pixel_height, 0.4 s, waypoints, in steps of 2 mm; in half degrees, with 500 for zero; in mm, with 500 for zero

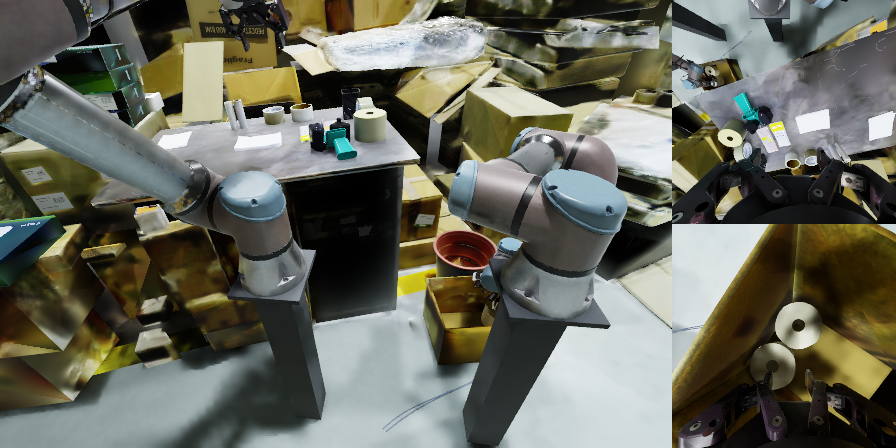R 550 1009 794, 7 100 4, -80 8 -59, 55. L -184 79 885, 8 89 46, -98 0 17, 88. Camera 1159, -5 58 81, 100 8 0

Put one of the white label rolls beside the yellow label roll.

R495311054500500500499
